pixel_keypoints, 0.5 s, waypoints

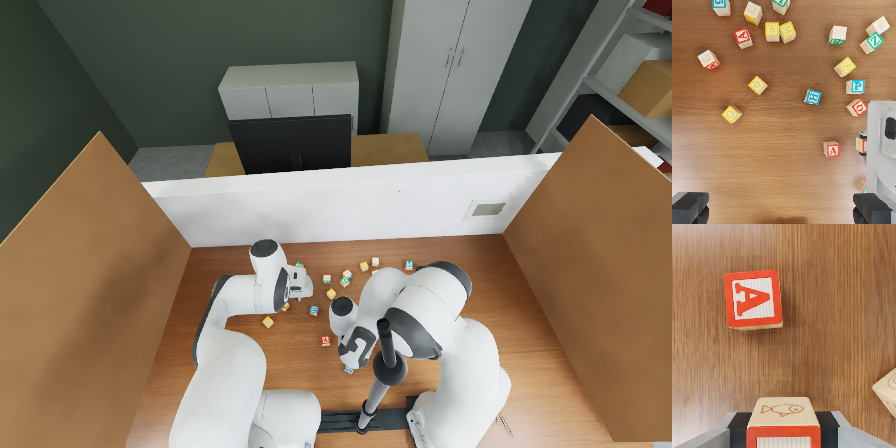R 26 437 1092, 3 62 78, -4 -78 63, 30. L -171 245 903, 3 66 75, 100 -4 -1, 78. Camera 1166, -3 -63 -78

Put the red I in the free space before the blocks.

R506650514507672517506658509
